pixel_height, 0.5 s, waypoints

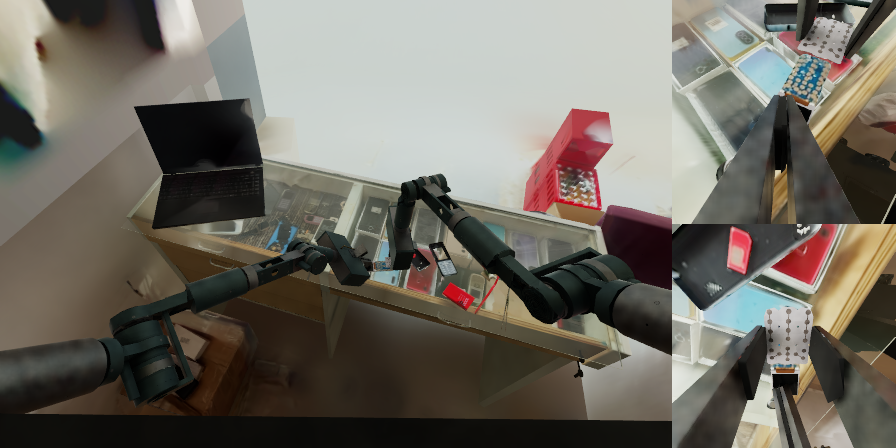R 157 793 501, 1 100 0, 2 0 -100, 34. L 78 809 503, 63 71 32, 45 0 -89, 0. Base. Camera 832, -1 78 63, 100 1 0

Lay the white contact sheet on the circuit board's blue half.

R390261033500501500498 L366264021498500502500 B500500500
